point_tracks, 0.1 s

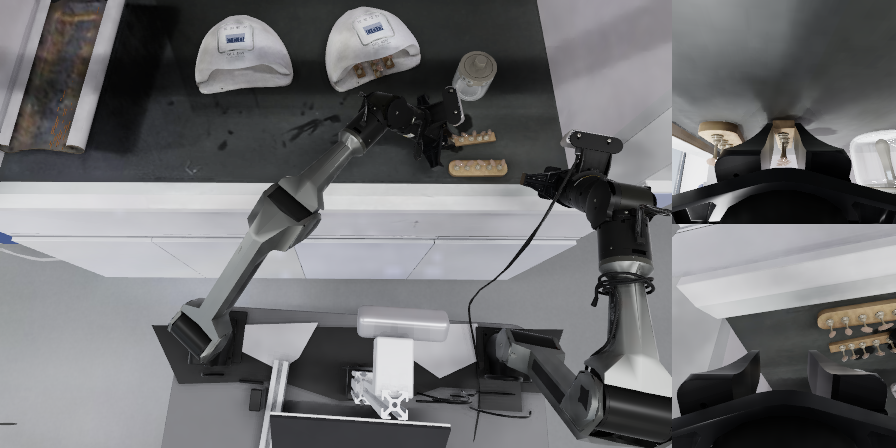R 401 -76 785, 11 -23 97, -98 -19 6, 39. L 243 -182 937, 70 11 71, -12 -96 27, 19. Camera 852, 0 -31 -95
0: (585.7, 192.7, 0.669)
1: (572.4, 185.3, 0.783)
2: (539.6, 179.2, 0.787)
10: (416.3, 125.2, 0.853)
11: (445.9, 132.2, 0.943)
12: (449.3, 148.5, 0.932)

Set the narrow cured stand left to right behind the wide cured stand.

0: (585.8, 192.6, 0.669)
1: (572.5, 185.2, 0.783)
2: (539.7, 179.1, 0.787)
10: (418.6, 127.3, 0.847)
11: (450.2, 138.2, 0.933)
12: (452.5, 149.5, 0.925)
